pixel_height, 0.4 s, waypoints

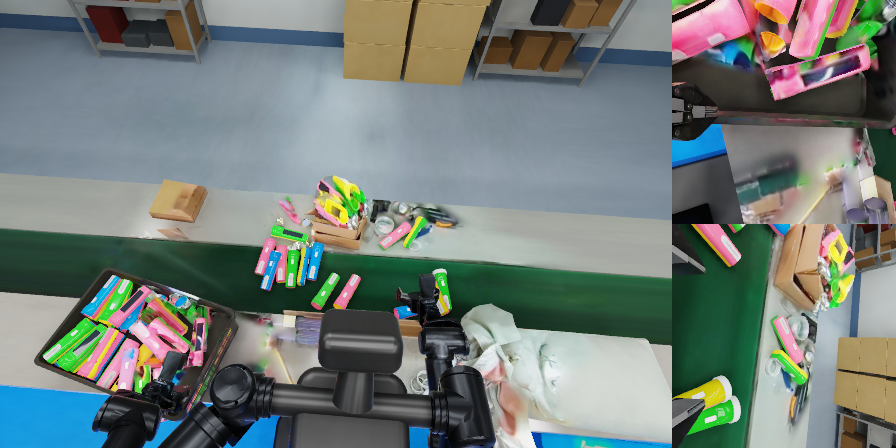R 302 1217 565, -6 58 81, 100 -2 8, 107. L -437 1225 220, 10 94 33, 96 0 -30, 0. Camera 1388, 1 82 57, 100 -2 0

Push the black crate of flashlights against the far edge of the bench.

L182395162500500500500
